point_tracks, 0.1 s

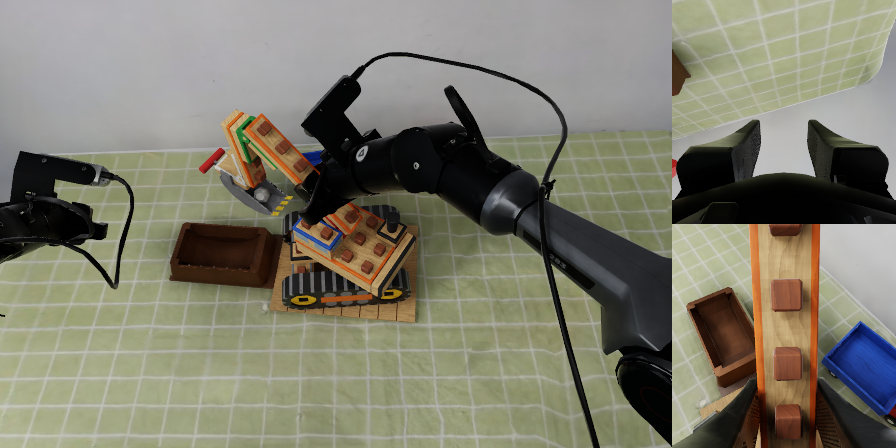R -31 -55 639, -55 4 84, 56 -72 41, 31. L -376 -16 694, -9 -16 98, -97 -20 -13, 38. Camera 711, -5 -54 -84
0: (367.6, 168.7, 0.539)
1: (300.6, 195.2, 0.629)
2: (323.5, 168.3, 0.650)
10: (25.8, 226.2, 0.576)
11: (49.0, 208.3, 0.690)
12: (91.7, 216.5, 0.698)

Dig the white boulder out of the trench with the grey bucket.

0: (364.9, 171.6, 0.535)
1: (303.8, 187.3, 0.633)
2: (329.5, 165.8, 0.649)
10: (18.1, 206.2, 0.574)
11: (30.1, 177.4, 0.678)
12: (75.0, 191.3, 0.695)
